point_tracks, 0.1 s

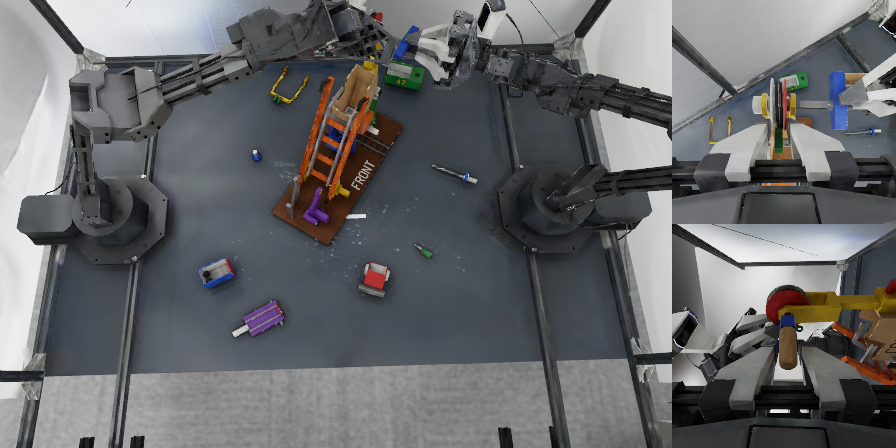R 128 -306 782, -96 -26 9, 1 29 96, 20. L 45 -321 775, 32 -33 89, 86 48 -14, 16. Camera 968, -1 -30 -95
0: (478.7, 62.7, 0.771)
1: (411.7, 38.8, 0.763)
2: (408.4, 54.1, 0.801)
10: (339.9, 33.6, 0.669)
11: (371.2, 41.3, 0.773)
12: (352.9, 32.4, 0.778)

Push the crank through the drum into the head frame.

0: (485.0, 65.7, 0.769)
1: (417.2, 45.1, 0.771)
2: (415.3, 52.8, 0.790)
10: (339.8, 34.3, 0.669)
11: (367.4, 40.3, 0.774)
12: (357.3, 35.2, 0.776)
